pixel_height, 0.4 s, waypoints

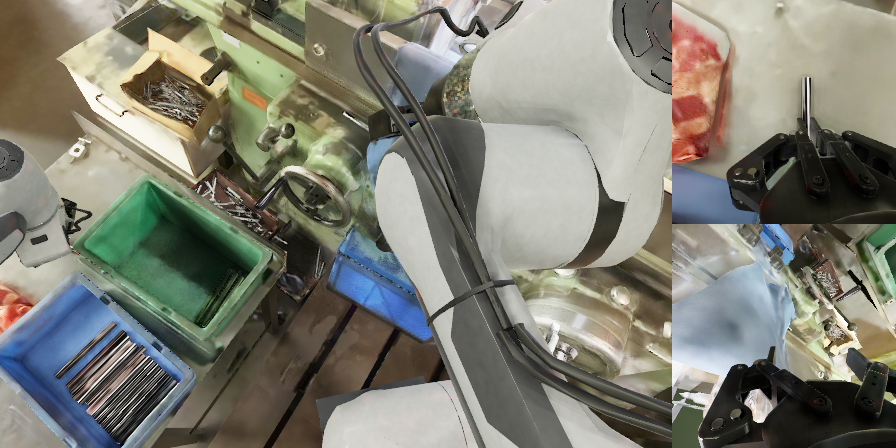R 146 447 344, -12 88 46, -97 -2 -22, 87. L -436 832 314, -20 98 6, 30 0 95, 12. Camera 848, 10 90 42, 99 -11 0

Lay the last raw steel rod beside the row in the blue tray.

R414127401500500500501 L015219151511450505489
